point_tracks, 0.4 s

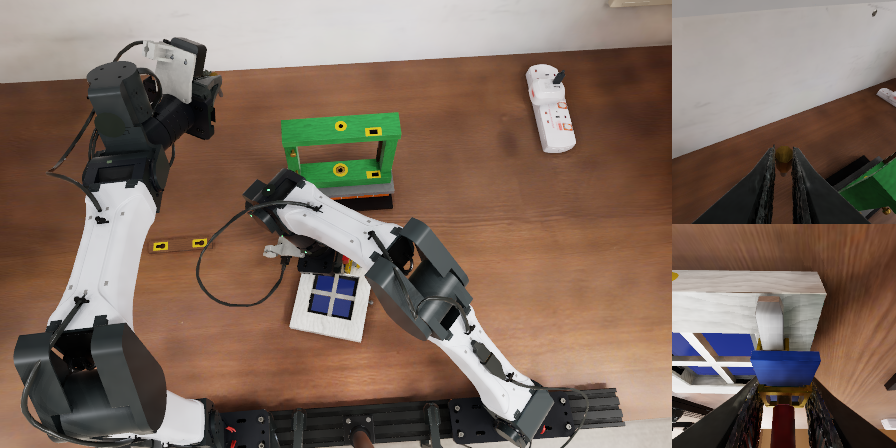R 7 71 906, 39 40 83, 19 -92 36, 31. L -191 -218 743, 37 -66 65, 92 37 -15, 12. Camera 909, -1 -36 -93
0: (312.2, 237.5, 0.807)
1: (337.3, 274.8, 0.897)
2: (342.3, 249.2, 0.915)
10: (164.1, 122.5, 0.665)
11: (220.7, 84.5, 0.740)
12: (202.0, 77.6, 0.745)

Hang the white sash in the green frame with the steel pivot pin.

0: (312.9, 237.8, 0.804)
1: (339.6, 267.2, 0.900)
2: (341.5, 257.1, 0.907)
10: (165.7, 123.1, 0.663)
11: (219.0, 83.9, 0.740)
12: (207.5, 79.6, 0.743)
